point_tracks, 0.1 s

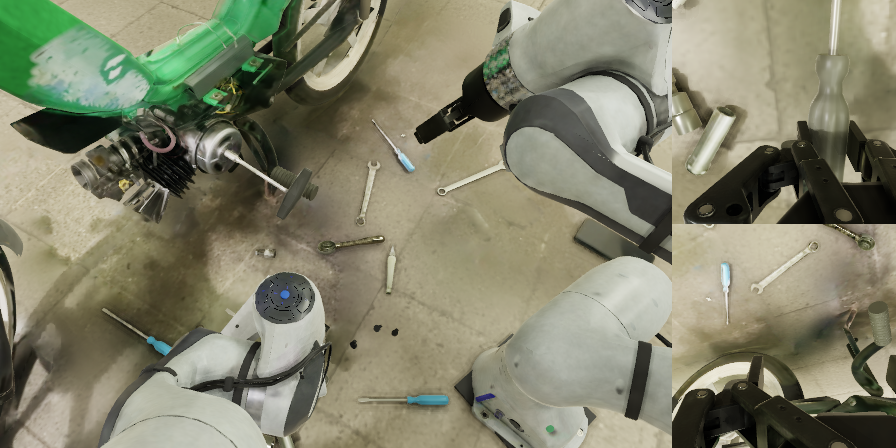R 165 -156 702, -30 13 95, -80 51 -32, 88. L -61 256 795, -1 51 86, 58 -70 43, 30. Camera 904, 0 -53 -85
0: (486.9, 95.0, 0.588)
1: (464.0, 111.1, 0.719)
2: (414.5, 140.8, 0.684)
10: (298.4, 348.3, 0.693)
11: (310.7, 355.1, 0.806)
12: (293.8, 378.3, 0.785)

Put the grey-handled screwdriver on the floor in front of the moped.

10: (312.1, 349.1, 0.741)
11: (318.6, 363.7, 0.847)
12: (311.1, 371.3, 0.839)
